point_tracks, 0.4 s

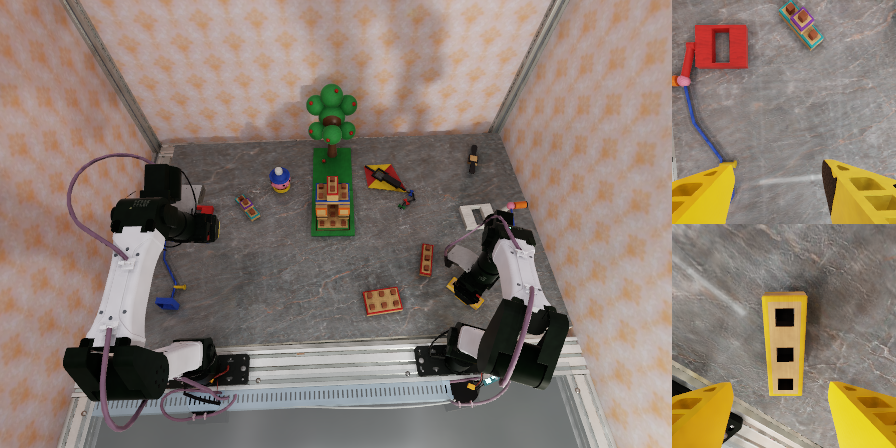R 345 160 937, 0 54 84, 70 -60 38, 61. L -318 14 850, 0 12 99, 100 1 0, 55. Camera 956, 0 -52 -85
0: (488.4, 266.3, 0.836)
1: (462.7, 297.9, 0.922)
2: (480.6, 276.7, 0.953)
10: (175.1, 224.0, 0.731)
11: (214.0, 230.2, 0.850)
12: (181.7, 229.8, 0.850)

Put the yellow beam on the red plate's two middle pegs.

0: (483.5, 271.5, 0.863)
1: (458.7, 301.2, 0.950)
2: (476.2, 280.4, 0.980)
10: (175.0, 224.2, 0.731)
11: (214.0, 230.4, 0.850)
12: (181.5, 230.0, 0.850)
